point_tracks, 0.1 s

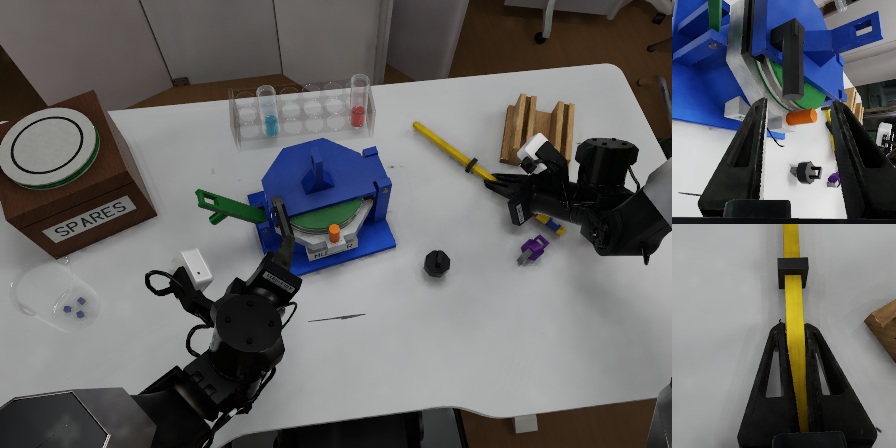R 262 -70 829, -62 -29 73, 68 -66 32, 10. L -71 35 617, 19 -67 72, 55 -53 -64, 39. Camera 721, 0 -45 -89
0: (564.5, 200.2, 0.742)
1: (489.9, 187.3, 0.824)
2: (500.4, 175.8, 0.834)
10: (246.9, 333.2, 0.531)
11: (289.7, 240.1, 0.598)
12: (266.8, 264.0, 0.636)

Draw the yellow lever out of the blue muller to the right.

0: (565.2, 200.8, 0.741)
1: (487.3, 191.0, 0.821)
2: (504.3, 173.0, 0.836)
10: (246.6, 333.2, 0.531)
11: (289.5, 239.9, 0.598)
12: (266.4, 264.1, 0.637)
